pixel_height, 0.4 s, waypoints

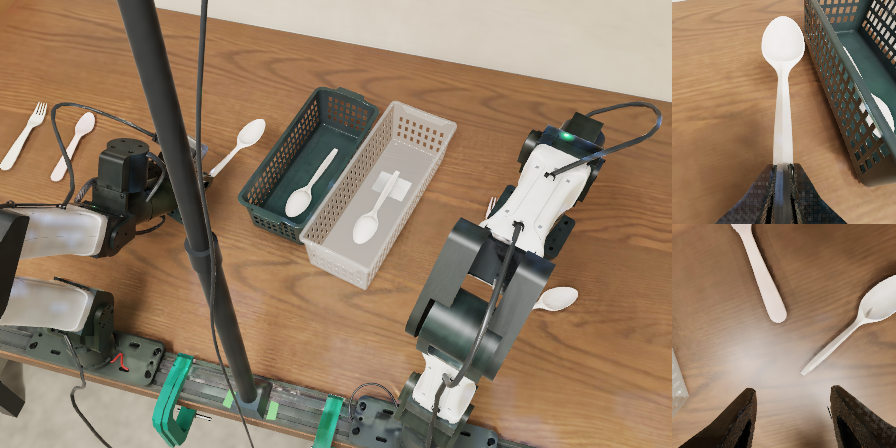R 259 833 499, -2 99 15, 83 10 -55, 43. L -215 888 657, 52 50 69, 80 -1 -60, 10. Camera 977, 0 84 54, 100 0 0

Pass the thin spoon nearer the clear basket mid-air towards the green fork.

R532271114489541503499 L195200025496457502490
